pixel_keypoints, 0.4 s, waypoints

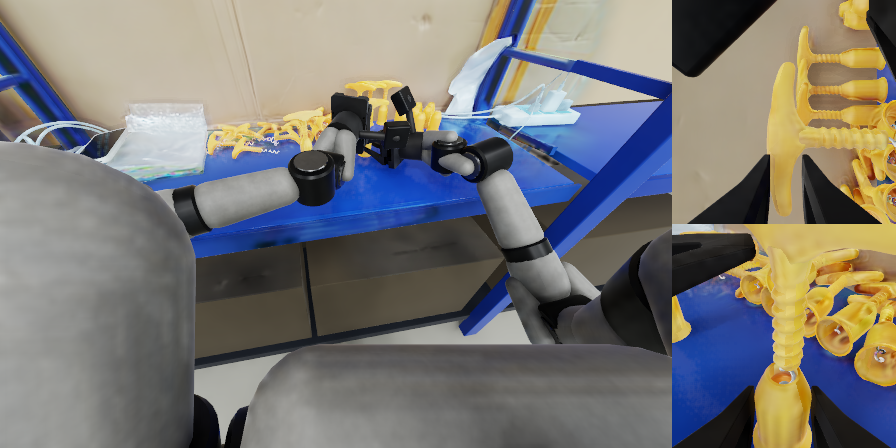R 73 -191 556, -81 -24 54, 56 -60 58, 30. L 54 -240 487, 36 -70 62, 1 66 75, 17. Base. Camera 287, 0 -71 -71

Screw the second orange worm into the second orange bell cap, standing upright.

R581383496528383511534375489 L506377519526342503526327529 B500500501
